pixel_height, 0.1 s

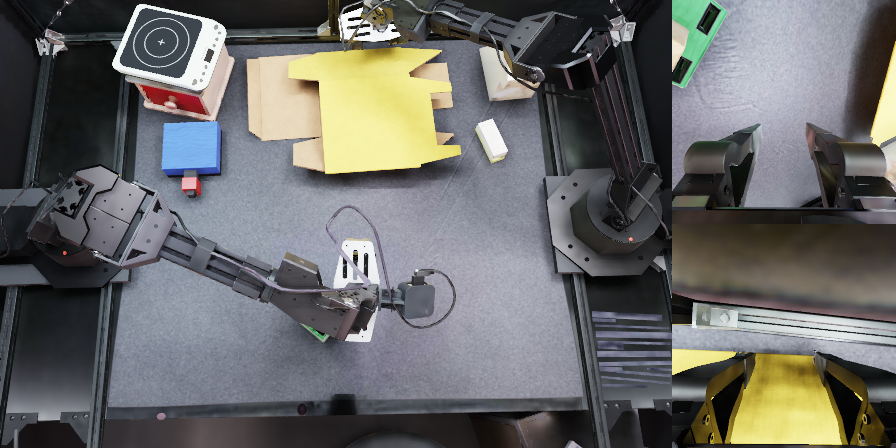R 72 983 682, -2 95 31, 99 -2 13, 53. L 35 898 184, 16 89 42, 0 -43 90, 40. Camera 1010, -1 96 29, 100 1 0

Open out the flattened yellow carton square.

R373042028501499500501 L362272113500500500499
